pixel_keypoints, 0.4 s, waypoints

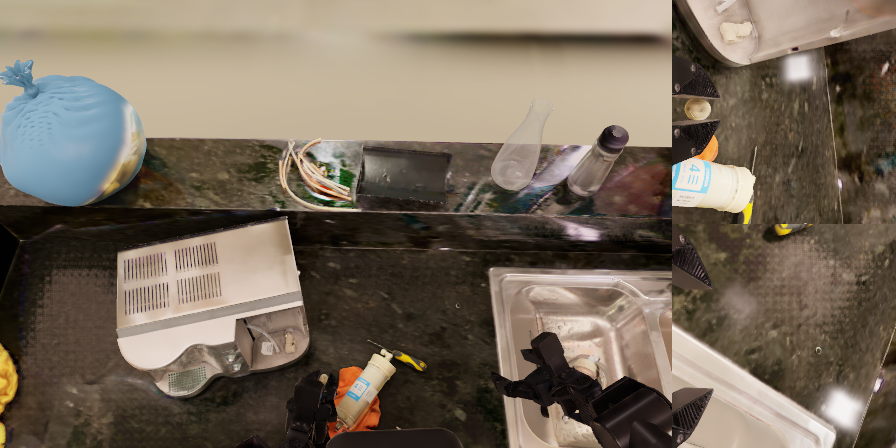R 393 323 1241, -33 -3 94, 84 -46 28, 86. L -27 337 1176, 21 -34 92, 97 22 -14, 20. Camera 1298, -2 -49 -87

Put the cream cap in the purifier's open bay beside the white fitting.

R652720524601736508626679520 L443756519451710524441711519
